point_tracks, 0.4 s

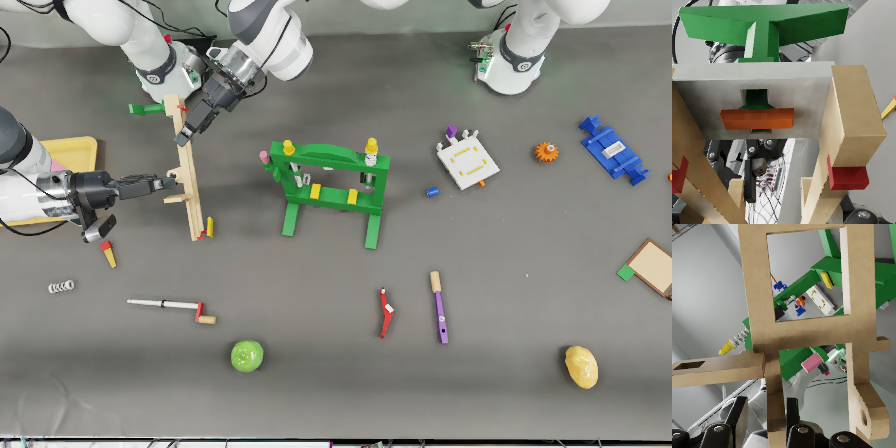R -343 -89 830, 96 -15 23, -26 -28 92, 26. L -326 -172 857, -64 76 3, -20 -20 96, 77. Camera 1061, -4 -32 -95
0: (106.2, 188.5, 0.803)
1: (168.4, 182.8, 0.809)
2: (171.0, 178.8, 0.851)
10: (218.5, 99.8, 0.854)
11: (186.2, 143.1, 0.903)
12: (178.7, 143.7, 0.810)

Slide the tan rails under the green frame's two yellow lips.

0: (98.8, 188.8, 0.799)
1: (160.1, 184.8, 0.790)
2: (165.3, 177.8, 0.864)
10: (218.5, 99.6, 0.854)
11: (184.8, 143.0, 0.885)
12: (180.3, 143.3, 0.830)
